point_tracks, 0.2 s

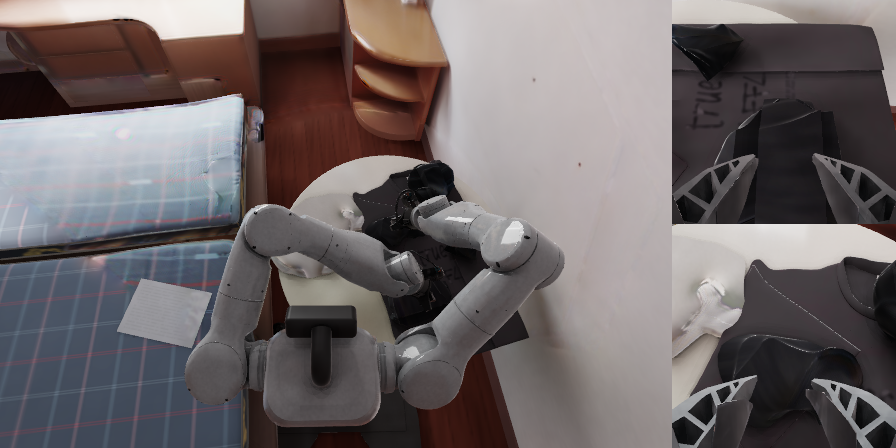R 216 -13 1210, -22 0 98, 89 -40 20, 42. L 264 185 1065, 49 27 83, 27 86 -44, 43. Camera 1200, -1 -46 -89
0: (417.6, 219.7, 1.093)
1: (393.6, 223.9, 1.204)
2: (409.9, 216.3, 1.216)
10: (414.1, 282.2, 0.966)
11: (431.4, 298.4, 1.051)
12: (423.2, 278.2, 1.079)

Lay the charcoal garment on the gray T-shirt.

0: (420.3, 220.4, 1.072)
1: (395.6, 224.9, 1.183)
2: (412.3, 217.0, 1.195)
10: (414.2, 282.2, 0.966)
11: (431.5, 298.5, 1.051)
12: (423.2, 278.1, 1.079)
